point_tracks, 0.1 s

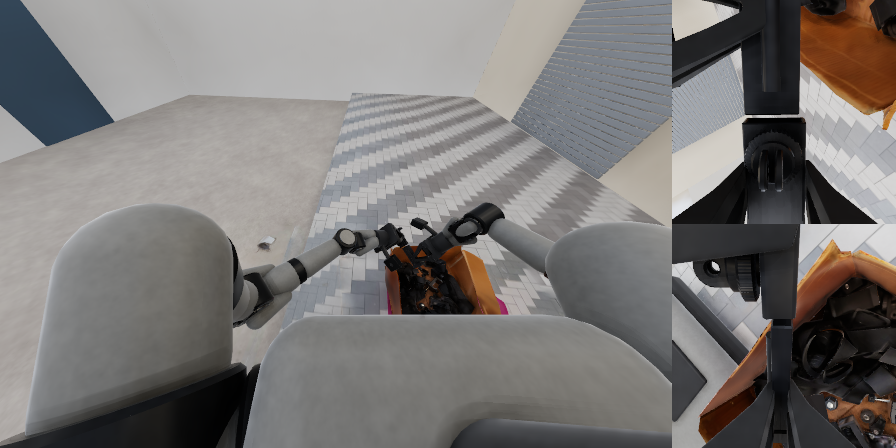R 279 119 658, -48 58 66, 71 -20 68, 6. L 226 51 682, 80 3 60, -53 51 68, 33. Base. Camera 964, 0 -69 -72
0: (445.3, 240.2, 0.578)
1: (414.1, 259.2, 0.649)
2: (417.3, 256.8, 0.667)
10: (376.2, 238.6, 0.610)
11: (393.0, 241.3, 0.700)
12: (403.9, 234.6, 0.664)
base: (0.000, 0.000, 0.000)

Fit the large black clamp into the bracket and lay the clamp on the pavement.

0: (444.6, 240.4, 0.579)
1: (414.1, 259.6, 0.651)
2: (416.5, 257.7, 0.664)
10: (376.2, 238.6, 0.610)
11: (396.3, 239.3, 0.689)
12: (400.4, 236.7, 0.675)
